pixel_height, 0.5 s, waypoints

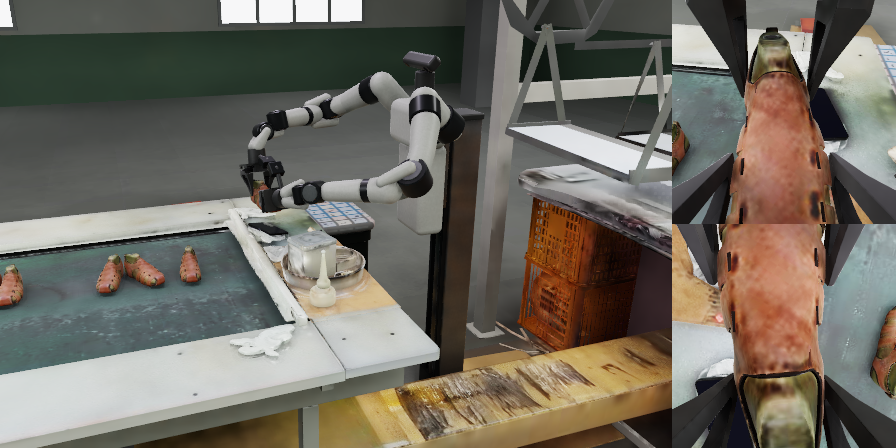R -241 599 1939, 8 96 -25, -89 -5 -46, 51. L -203 607 1875, -45 34 83, 88 -1 48, 60. Camera 804, 0 34 94, 100 0 0

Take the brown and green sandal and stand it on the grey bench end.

R260192205500500500524 L270202192500499500459
